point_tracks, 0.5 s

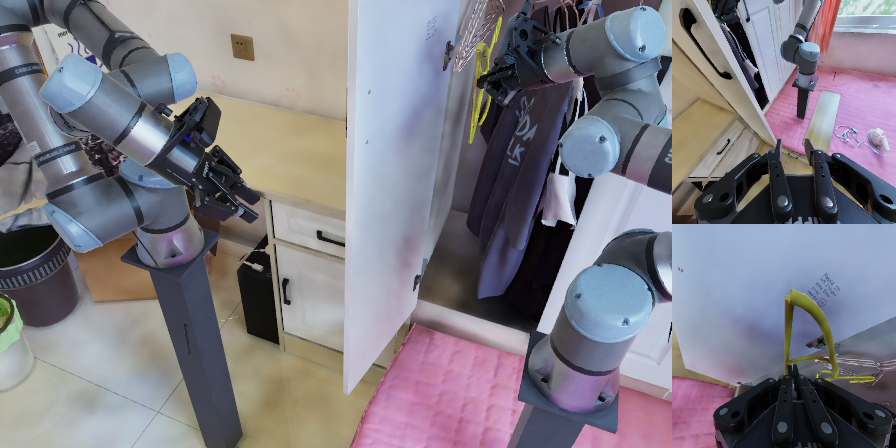R 277 -268 1017, -47 -1 88, 31 -94 15, 5. L -135 -27 848, 69 51 52, 3 69 -72, 41. Camera 974, 0 -76 -65
0: (532.7, 66.6, 0.911)
1: (480.7, 88.0, 1.015)
2: (484.2, 76.3, 1.018)
10: (187.6, 163.5, 0.786)
11: (249.0, 219.9, 0.827)
12: (252.3, 194.1, 0.870)

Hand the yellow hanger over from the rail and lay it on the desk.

0: (537.1, 62.4, 0.889)
1: (483.7, 90.2, 0.991)
2: (486.8, 81.4, 0.997)
10: (174.4, 180.8, 0.771)
11: (240.9, 235.3, 0.804)
12: (247.4, 207.1, 0.845)
